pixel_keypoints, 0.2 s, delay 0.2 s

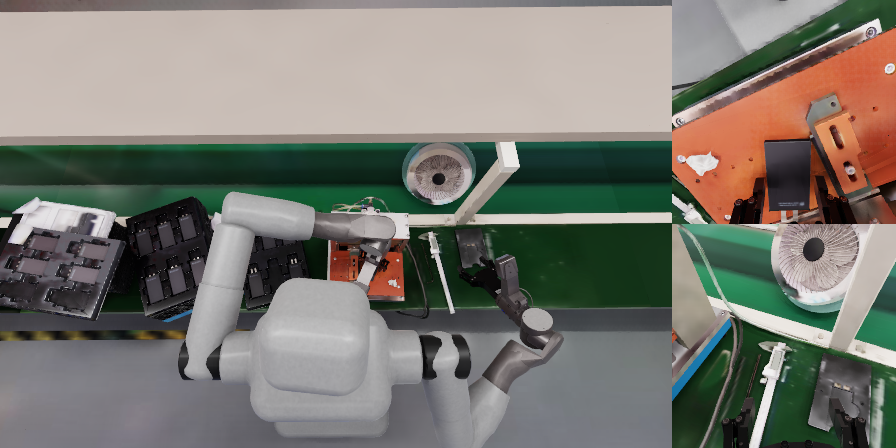R 412 124 1077, -31 -51 80, 93 -35 14, 70. L 112 126 1100, 0 36 93, -91 -39 16, 46. Camera 1206, -1 -36 -93

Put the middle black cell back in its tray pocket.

L540546505525555505548569504
